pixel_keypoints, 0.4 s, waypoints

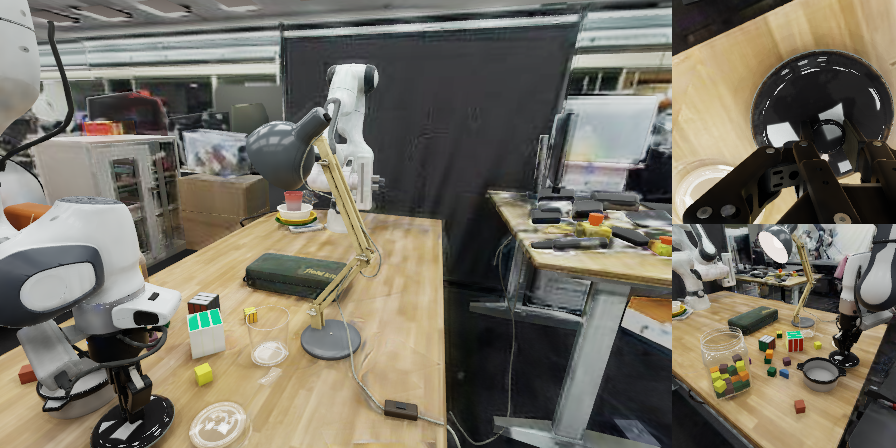R -326 295 527, -4 96 29, -77 -21 61, 28. Camera 493, 2 -95 -30

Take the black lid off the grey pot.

R288690512303788532299777500
